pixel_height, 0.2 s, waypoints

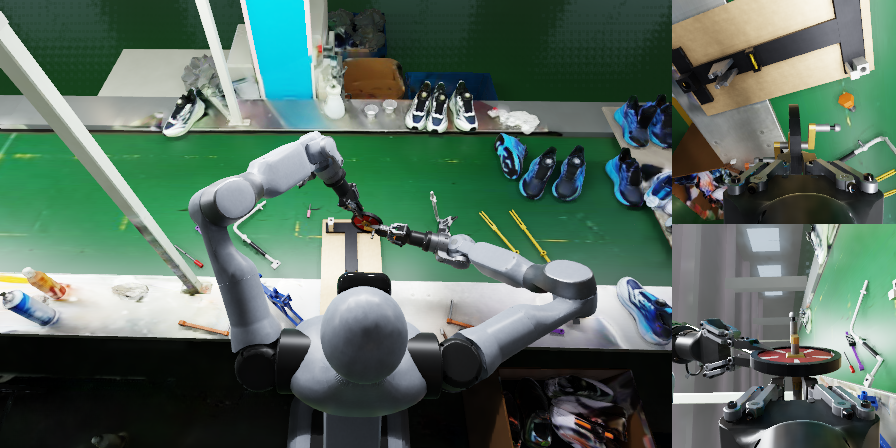R 111 1059 662, -96 1 28, 1 100 -1, 19. L 75 1027 694, 49 86 -16, 29 1 96, 12. Camera 1330, -1 84 54, 100 1 0

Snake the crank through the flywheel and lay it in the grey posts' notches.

R373229269500500499503 L362215303500500500488
